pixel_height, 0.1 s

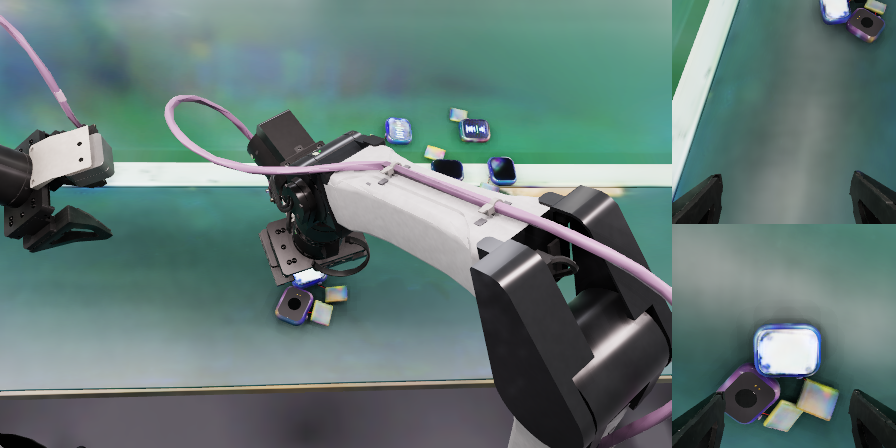R 7 645 319, -6 99 15, 93 0 37, 65. L -242 565 340, 59 79 18, 28 1 -96, 67. Camera 715, 5 86 50, 100 -6 0

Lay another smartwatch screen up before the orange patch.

R309268037495499500501 L097206150500500500501
